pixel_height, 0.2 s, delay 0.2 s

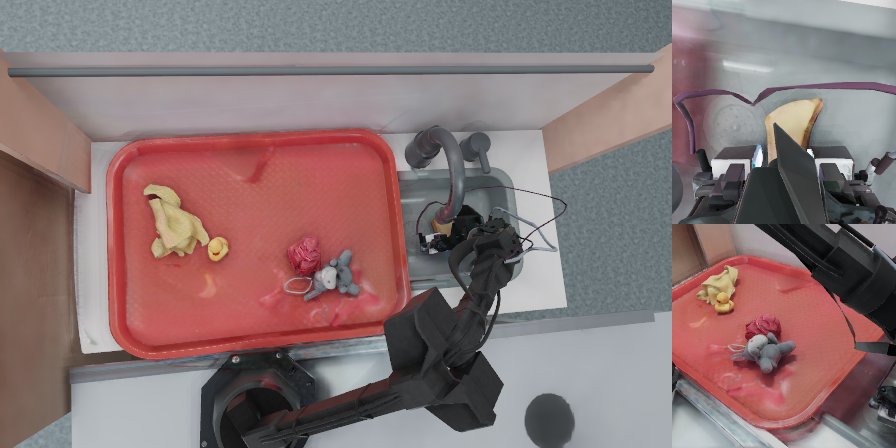R 300 732 91, -7 98 16, 97 3 23, 36. Camera 760, 16 98 15, 99 -16 0

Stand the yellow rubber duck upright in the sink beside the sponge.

R471254124502530496501
